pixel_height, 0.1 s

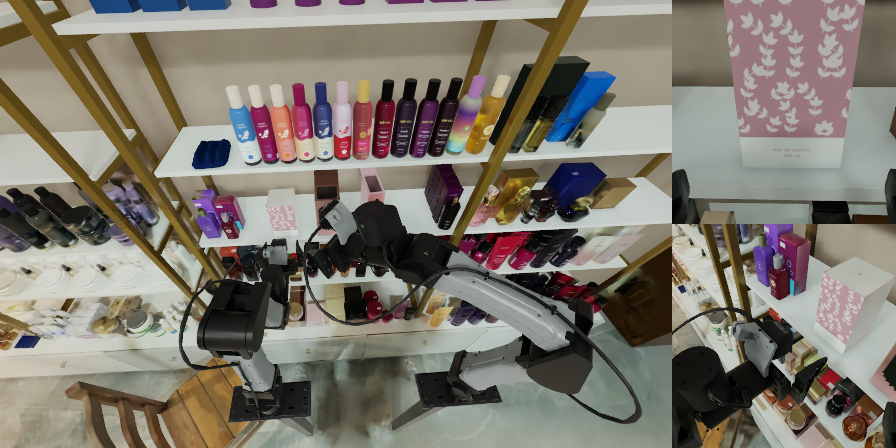R -40 482 376, -74 43 51, 56 0 83, 98. L -187 685 517, -8 2 100, 100 0 8, 97. Camera 735, -1 75 66, 100 2 0

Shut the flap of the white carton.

done
